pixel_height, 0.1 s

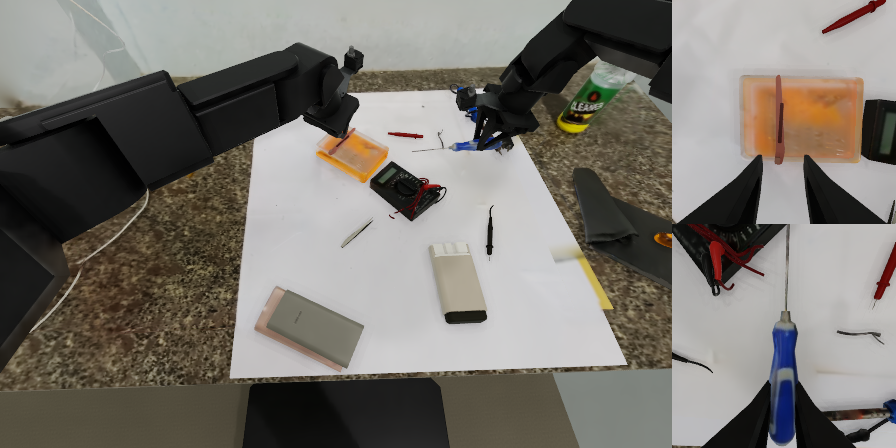R 284 431 433, -20 98 -2, -10 0 100, 17. L 0 423 460, 22 93 30, 81 0 -59, 31. Base. Camera 516, 0 87 50, 100 0 0

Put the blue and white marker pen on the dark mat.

R497143094501506501485 L335132106503501500501 B500500500
